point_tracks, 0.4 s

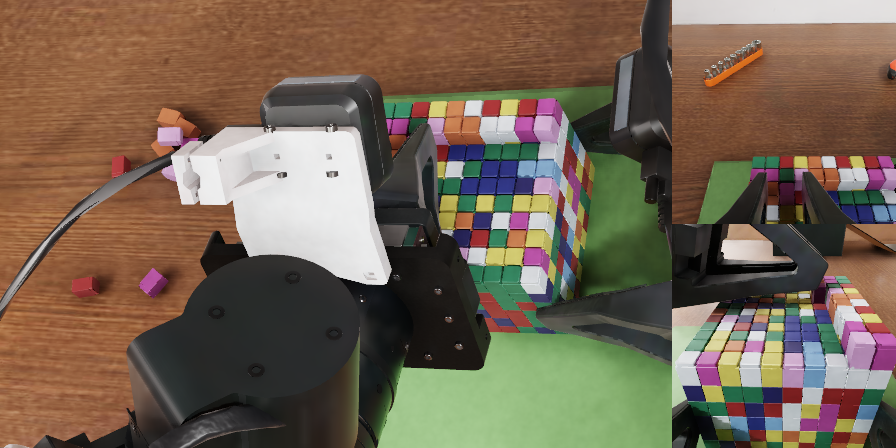R 105 1 757, -86 7 51, 16 -91 38, 81. L 27 -30 742, 27 -73 63, 92 0 -40, 18. Camera 698, -37 -41 -83
0: (864.7, 206.6, 0.696)
1: (568.6, 336.2, 0.738)
2: (593.2, 122.2, 0.777)
10: (320.1, 378.4, 0.666)
11: (443.2, 152.9, 0.734)
12: (358.7, 154.2, 0.749)

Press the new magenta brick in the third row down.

0: (864.7, 206.2, 0.696)
1: (568.8, 333.3, 0.738)
2: (592.9, 124.0, 0.776)
10: (320.5, 378.3, 0.666)
11: (454.4, 152.6, 0.732)
12: (348.0, 154.4, 0.751)
